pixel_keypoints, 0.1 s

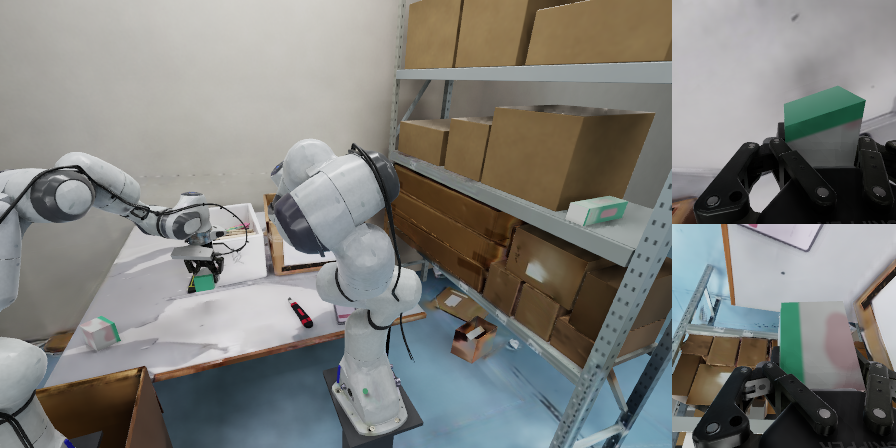R 19 39 1156, 55 60 58, -48 -34 81, 71. L -482 211 1227, 0 91 41, -100 -2 3, 57. Camera 808, 0 -91 -41

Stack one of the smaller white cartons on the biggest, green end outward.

R498474493521510507514502479 L376542483376584484386584484
